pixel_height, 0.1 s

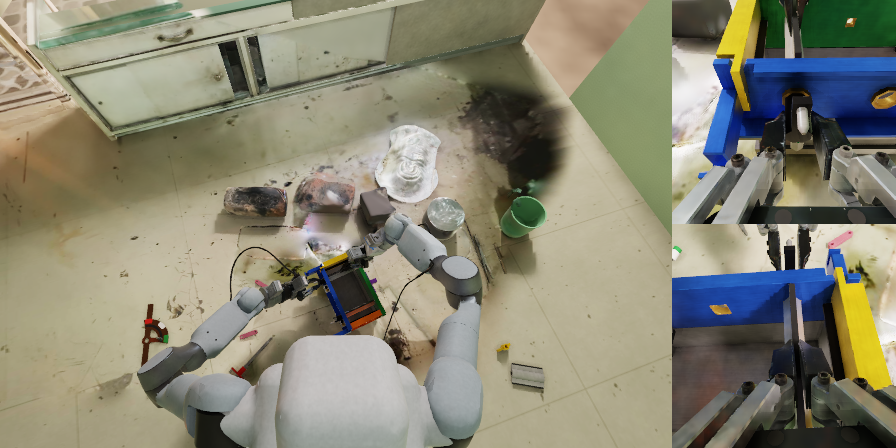R 45 1365 410, -64 71 -30, -42 0 91, 5. L -36 1391 372, 79 49 37, 42 0 -91, 19. Camera 1509, 2 91 41, 100 -2 0

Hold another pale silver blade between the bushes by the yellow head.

R342271144500500500498 L321282119500500500481
